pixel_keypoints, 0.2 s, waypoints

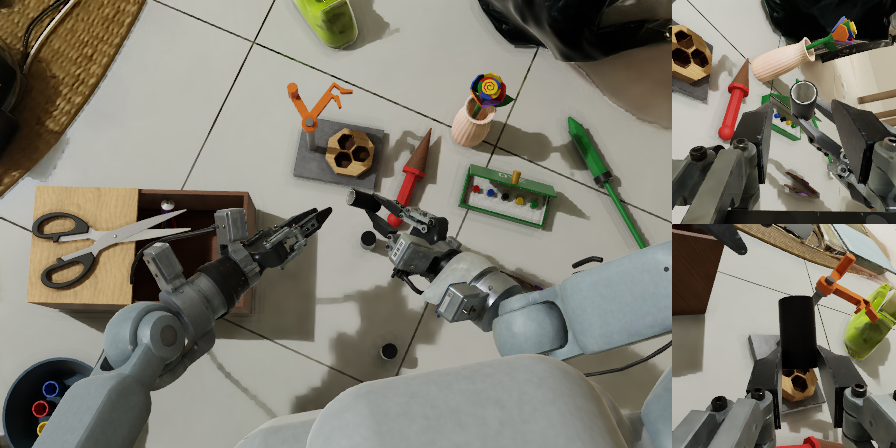R 55 -26 1281, -64 -55 54, 42 -83 -36, 24. L -25 -15 1245, 72 -54 44, 52 -1 -85, 38. Camera 1435, 0 -17 -99

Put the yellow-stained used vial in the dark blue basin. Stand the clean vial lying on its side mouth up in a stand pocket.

R597545500536481497541464503 L427535510504467507486467504
